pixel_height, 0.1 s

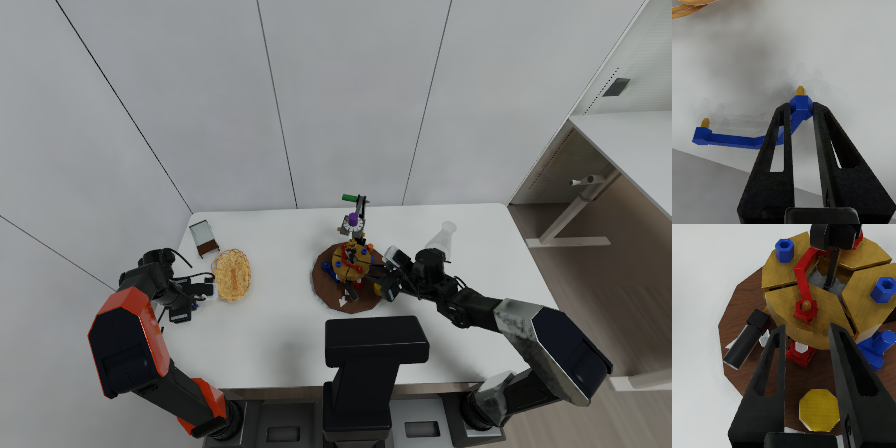R 78 685 373, -77 40 49, 54 1 84, 25. L -425 782 324, -5 98 20, 22 20 -95, 13. Camera 831, -2 79 62, 100 2 0

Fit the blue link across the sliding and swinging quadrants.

R371272146500500500501 L193304054502500501487
